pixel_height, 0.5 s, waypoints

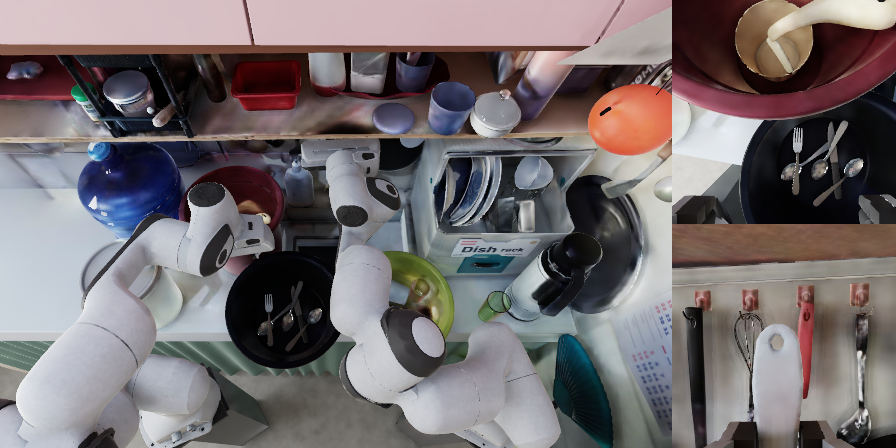R 8 781 734, -11 14 99, 99 2 10, 20. L -249 909 437, -1 100 0, 98 1 18, 77. Camera 1233, 0 86 51, 100 0 0

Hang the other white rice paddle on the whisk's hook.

R323115475499501500493 L238257324500500500501
